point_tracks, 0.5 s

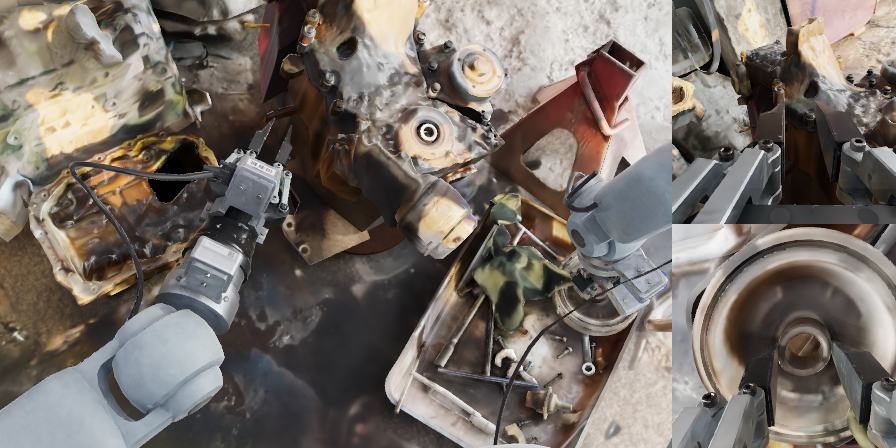R 424 105 1162, 26 37 89, -83 56 1, 36. L -64 -106 810, 29 -79 54, 90 41 11, 20. Camera 1195, 0 -40 -92
0: (602.9, 265.0, 1.055)
1: (612.3, 279.0, 1.162)
2: (583.6, 298.5, 1.162)
10: (240.3, 212.6, 0.745)
11: (295.3, 137.2, 0.812)
12: (263.3, 122.2, 0.808)

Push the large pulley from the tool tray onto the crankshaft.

0: (628.2, 235.2, 0.961)
1: (620.9, 259.1, 1.070)
2: (610.2, 267.0, 1.070)
10: (240.2, 212.6, 0.745)
11: (295.3, 137.2, 0.812)
12: (263.2, 122.2, 0.808)
